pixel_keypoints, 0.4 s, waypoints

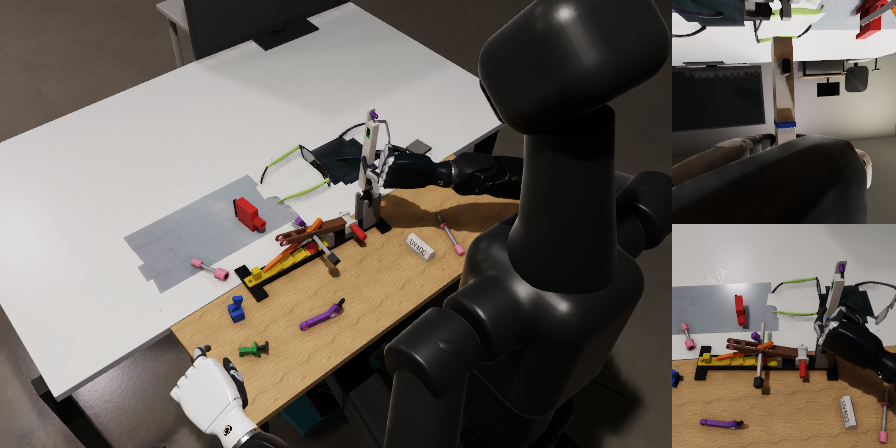R 63 -138 1281, -72 -37 59, -69 49 -53, 16, tips -31 89 169, -32 131 175, -33 99 117, -52 101 114, -69 103 109. L -190 209 1018, -13 -31 94, -73 -62 -30, 26, tips -7 87 173, -7 135 184, 6 98 122, 25 101 123, 44 103 122. Camera 1054, 0 -68 -74

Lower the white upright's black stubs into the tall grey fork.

R579435506535403501529409508i500500500m500500500 L378758500370682499394707501t500501500i500499500
